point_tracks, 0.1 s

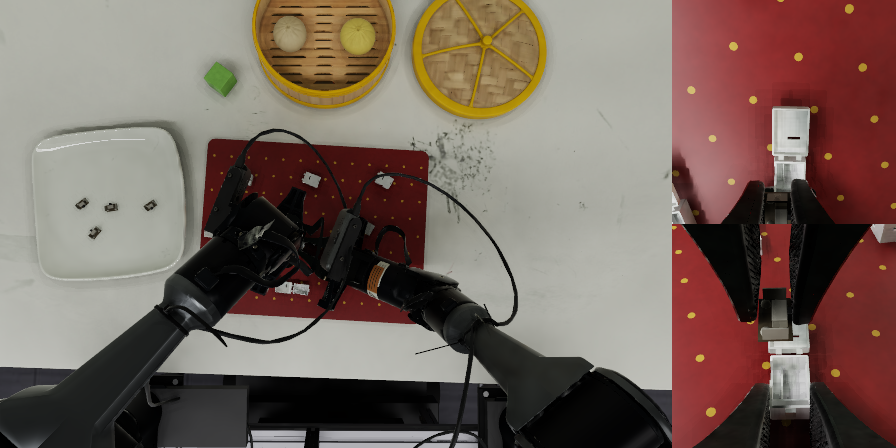R -46 37 679, -80 -28 53, 36 -93 5, 15. L -77 28 636, -2 9 100, 37 -93 9, 10. Camera 696, 1 -5 -100
0: (370.8, 274.0, 0.615)
1: (302.6, 257.9, 0.678)
2: (310.7, 237.4, 0.680)
10: (273.5, 238.3, 0.517)
11: (287.7, 233.5, 0.637)
12: (280.2, 252.1, 0.635)

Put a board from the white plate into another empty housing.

0: (370.9, 274.0, 0.616)
1: (304.3, 253.6, 0.678)
2: (309.0, 241.7, 0.679)
10: (277.8, 238.5, 0.519)
11: (290.3, 235.2, 0.640)
12: (285.2, 247.7, 0.638)
